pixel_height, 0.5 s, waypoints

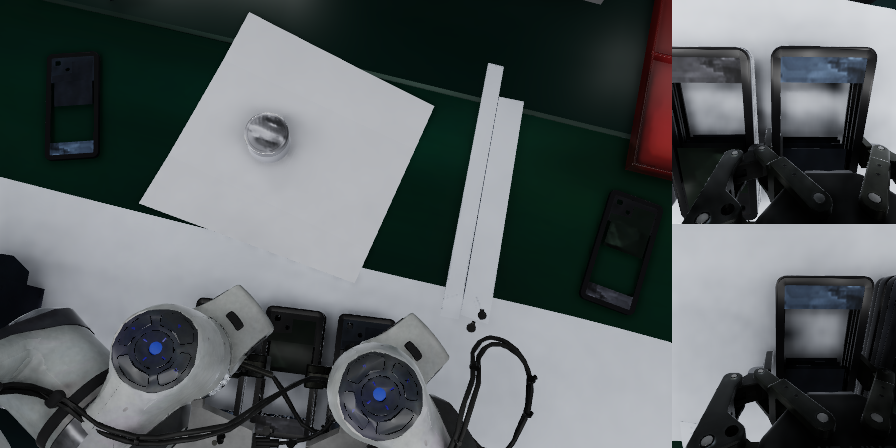R 34 887 -24, 0 100 0, -99 0 12, 82. L -154 886 -1, -1 100 -3, -99 0 12, 78. Camera 898, 0 98 21, 100 0 0

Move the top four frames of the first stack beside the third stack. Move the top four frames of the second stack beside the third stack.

R362385031499500500499 L220363011499500500465
